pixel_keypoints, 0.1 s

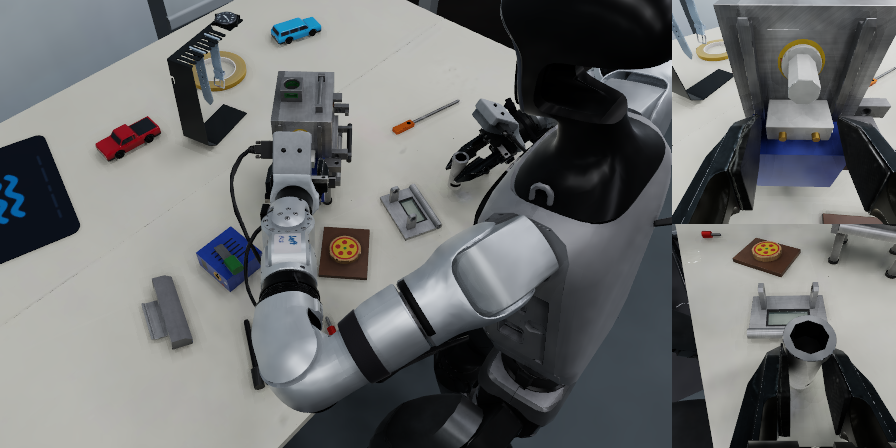R 189 -83 890, -81 56 20, -37 -73 57, 22. L -51 -88 813, 3 -59 81, 100 2 -3, 50. Camera 711, 0 -61 -79

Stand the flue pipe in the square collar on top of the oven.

R686354500623428507616415493 L457479499491409499440408499
